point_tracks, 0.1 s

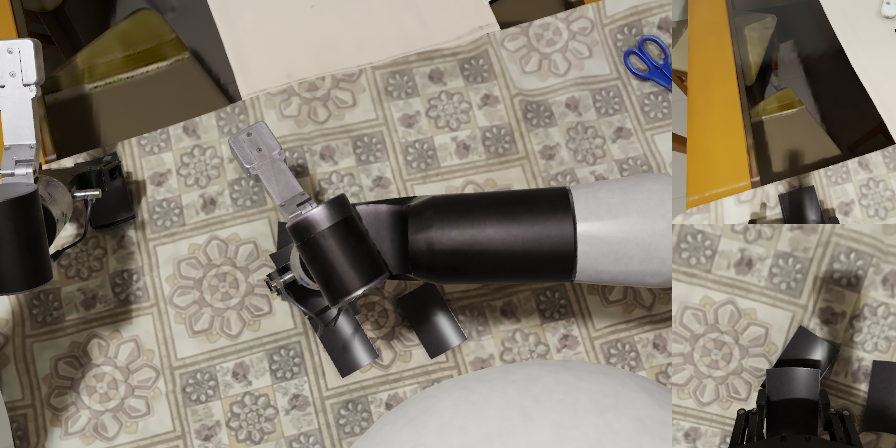R -37 47 1073, -15 9 98, 86 -48 18, 48. L -285 -58 1049, -6 -29 96, 100 -9 3, 69. Camera 1080, 0 -30 -95
0: (316.6, 261.4, 0.955)
1: (275.7, 282.0, 1.067)
2: (328.5, 251.9, 1.079)
10: (46.6, 199.3, 0.934)
11: (113.2, 166.5, 1.050)
12: (30.6, 173.6, 1.047)

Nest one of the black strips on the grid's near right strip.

0: (352.0, 272.8, 0.950)
1: (312.8, 289.1, 1.064)
2: (356.3, 264.4, 1.073)
10: (46.4, 199.2, 0.934)
11: (113.1, 166.4, 1.050)
12: (30.6, 173.5, 1.047)
